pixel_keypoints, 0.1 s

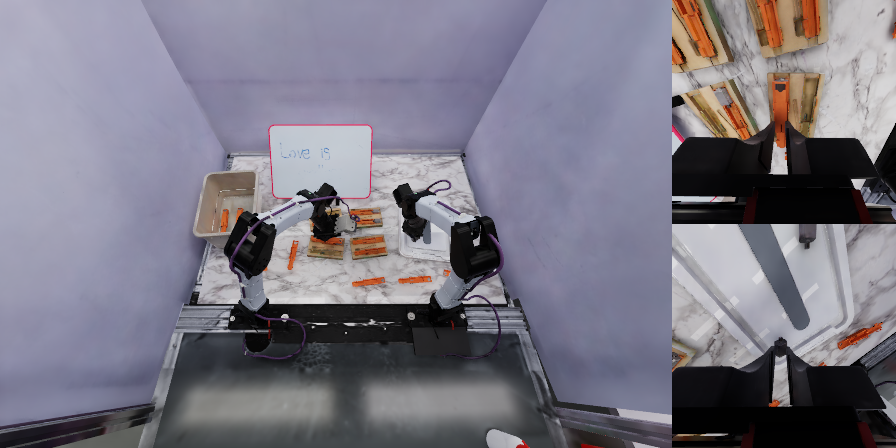R 305 42 1010, 43 27 86, 78 37 -50, 18. L -35 50 1009, 39 50 78, -11 86 -50, 18. Camera 957, 0 -49 -87

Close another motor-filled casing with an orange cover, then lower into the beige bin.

R573500504578510497584508507 L477496500490523504492516496
